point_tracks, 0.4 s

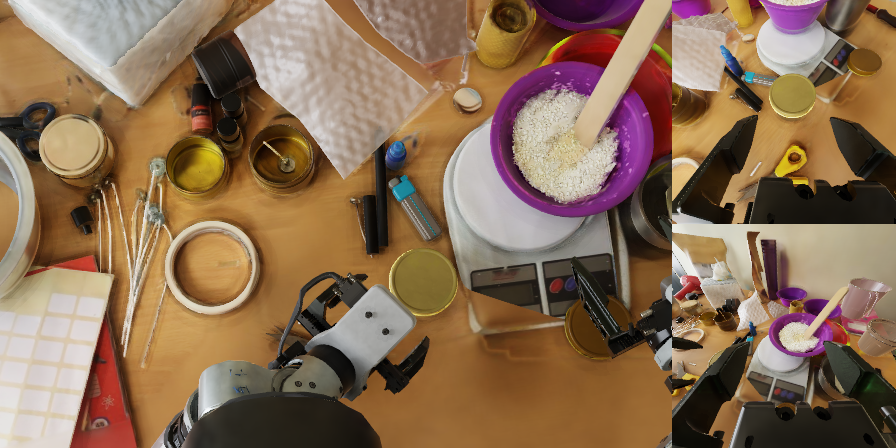R 252 21 788, -40 -78 48, 91 -40 10, 82. L 54 87 879, 54 -38 75, 69 71 -14, 80. Camera 954, 0 -21 -98
0: (705.9, 366.0, 0.730)
1: (572.7, 271.8, 0.782)
2: (674.9, 224.9, 0.793)
10: (323.0, 376.4, 0.790)
11: (427.1, 351.0, 0.872)
12: (355.6, 276.8, 0.886)

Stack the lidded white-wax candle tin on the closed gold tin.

0: (705.9, 366.0, 0.730)
1: (572.8, 271.8, 0.782)
2: (675.0, 224.8, 0.793)
10: (341.7, 358.3, 0.822)
11: (439.9, 334.9, 0.905)
12: (370.1, 263.9, 0.918)
